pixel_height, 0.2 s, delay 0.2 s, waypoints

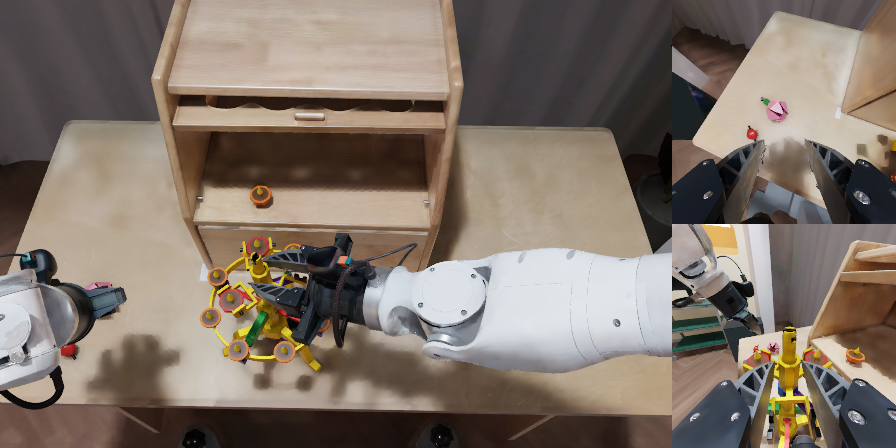R -100 621 300, -89 33 32, 34 0 94, 32. L -355 694 278, -17 88 44, 93 0 36, 50. Camera 861, 0 85 52, 100 0 0

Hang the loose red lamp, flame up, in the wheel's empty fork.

R265274242499500499499 L082313159500501500509
